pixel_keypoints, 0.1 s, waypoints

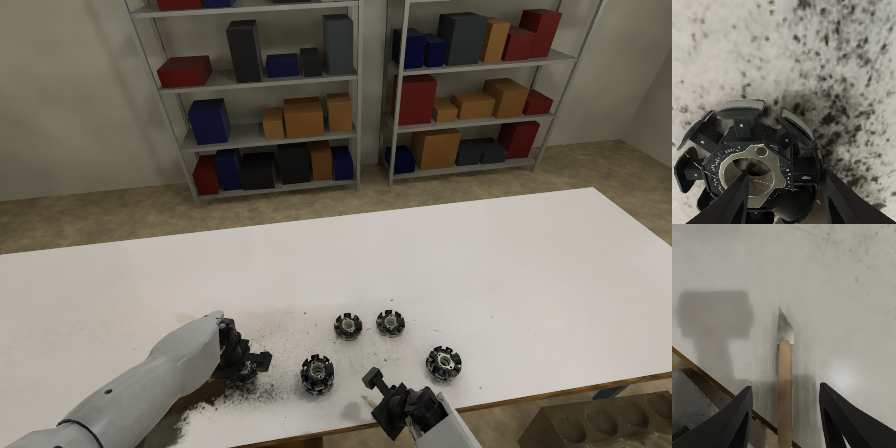R 112 462 827, -33 44 83, 70 -47 53, 42. L -265 404 899, 3 76 65, -14 65 -75, 45. Base. Camera 912, -3 -76 -65

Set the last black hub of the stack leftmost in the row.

R568781504539788510549769497 L393688505400733515406713493 B500500500
